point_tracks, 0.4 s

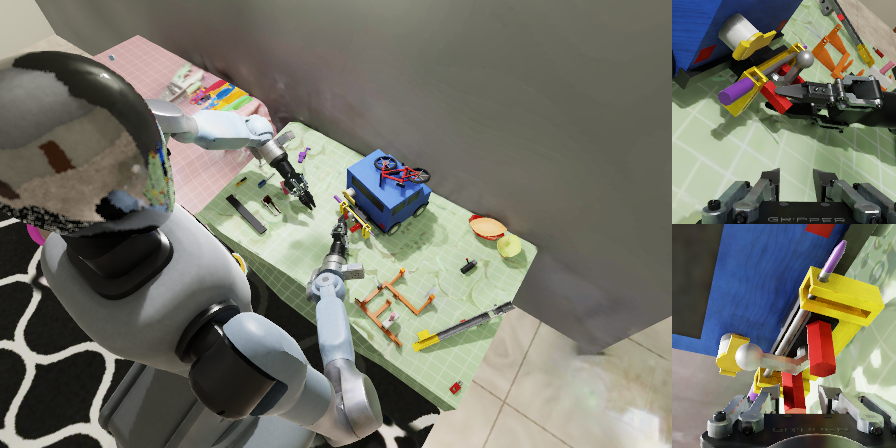R 27 -12 1298, 15 -67 72, 21 74 64, 31. L -79 -59 1299, 58 81 10, -33 35 -88, 27. Camera 1122, 0 -55 -84
0: (338.8, 246.5, 1.211)
1: (342.7, 214.5, 1.281)
2: (345.8, 226.1, 1.314)
10: (290.4, 175.9, 1.287)
11: (309.2, 208.2, 1.279)
12: (314.7, 203.8, 1.320)

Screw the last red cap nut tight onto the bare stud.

0: (334.6, 239.5, 1.195)
1: (339.0, 212.3, 1.283)
2: (344.8, 225.5, 1.306)
10: (290.4, 175.9, 1.287)
11: (309.2, 208.2, 1.279)
12: (314.6, 203.8, 1.320)
